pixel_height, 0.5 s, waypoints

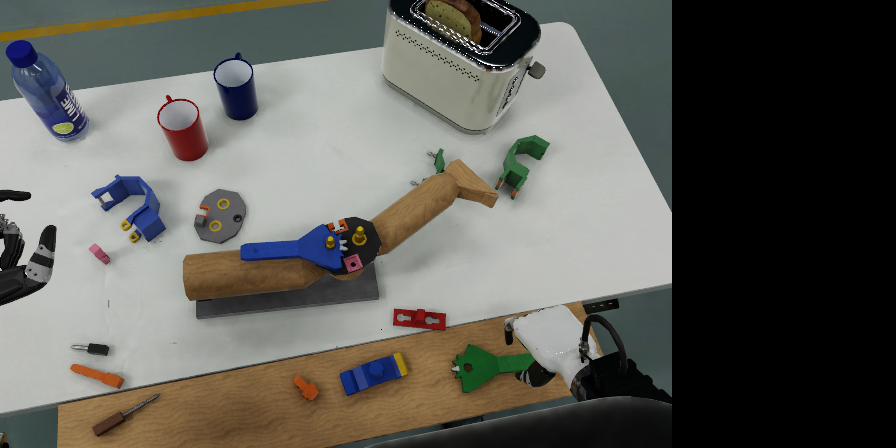R 262 831 213, -49 87 -8, -16 0 99, 40, tips -59 120 177, -64 181 194, -64 126 142, -82 132 131, -102 138 120. L -302 503 273, 79 -27 55, -61 -36 70, 34, tips 20 121 183, 21 192 193, 28 136 142, 50 141 136, 71 145 129. Camera 867, 0 89 46, 100 0 0

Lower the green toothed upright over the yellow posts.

R505363009500500500497i500500500 L037216363500500500506t500501500i500500500m500500500r500500500
